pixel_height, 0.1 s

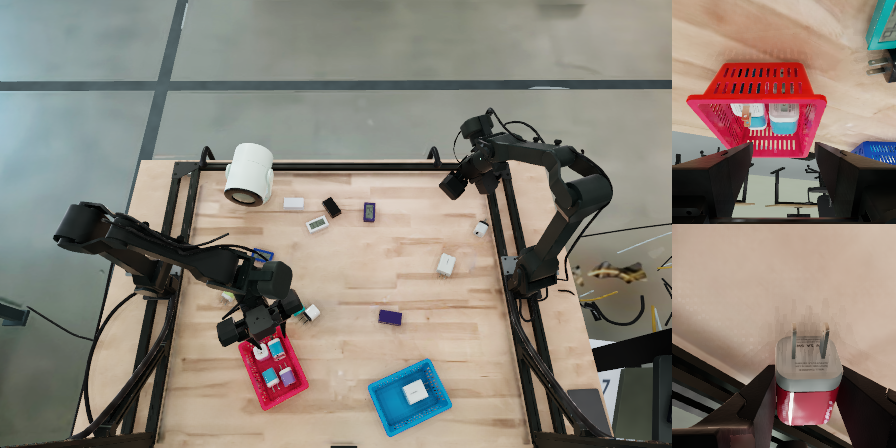R 349 1007 620, -23 95 21, -68 -1 -73, 28. L -145 938 150, 28 78 -56, 90 0 45, 53. Camera 1027, 0 91 43, 100 0 0

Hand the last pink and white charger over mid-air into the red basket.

R456178030500500500472 L271339089500500500501
